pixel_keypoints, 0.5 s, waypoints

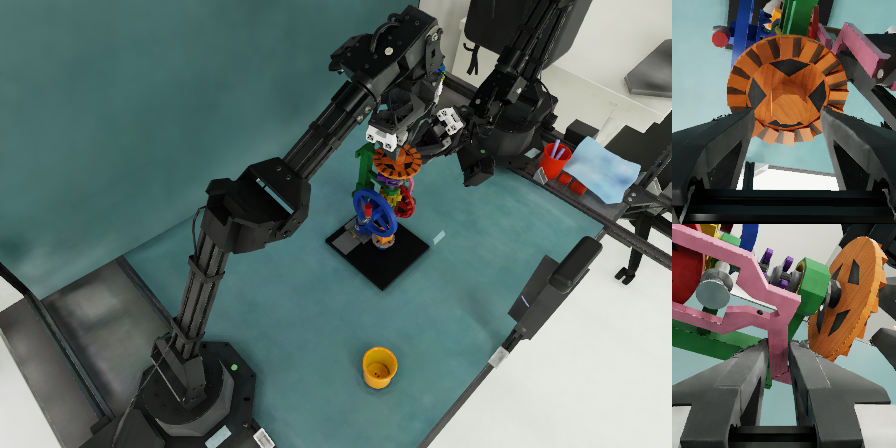R 117 -130 820, -81 41 -41, 30 -31 -90, 10. L 105 -129 732, 1 56 83, 57 -68 46, 40. Camera 824, 0 -60 -80

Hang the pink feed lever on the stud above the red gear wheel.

R609371520562408517566400529 L574292500574364501554400498
